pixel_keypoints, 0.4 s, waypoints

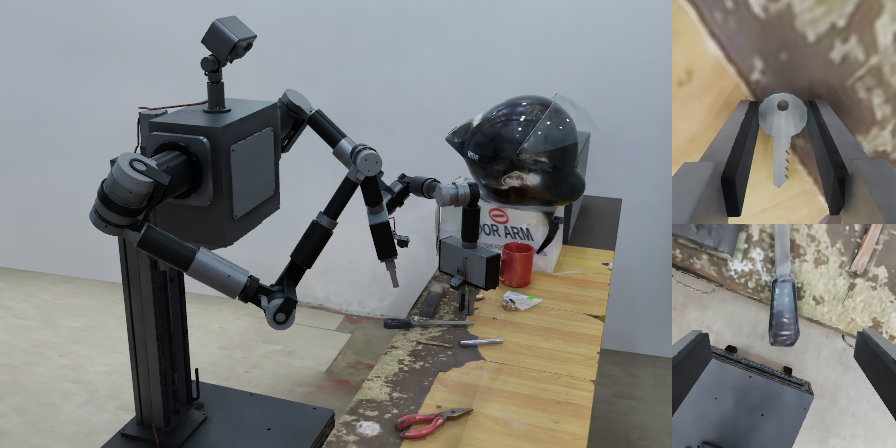R 131 117 1796, 26 90 34, 2 35 -94, 61. L 314 204 1905, 1 94 34, -63 -26 73, 21. Base. Camera 857, 0 -94 -34

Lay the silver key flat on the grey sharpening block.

R545506500556567498559587502 L629537495621604494632610497 B500500500
